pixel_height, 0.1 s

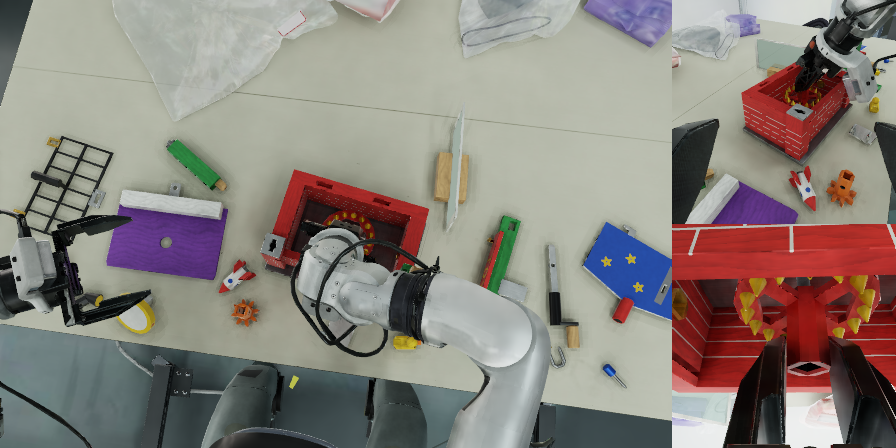R 16 761 179, 15 87 48, -96 0 29, 20. L -229 646 123, 94 14 32, 33 -1 -94, 82. Camera 837, 0 97 24, 100 0 0

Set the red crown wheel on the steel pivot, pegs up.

R348233071500500500480 L131257191500500500501
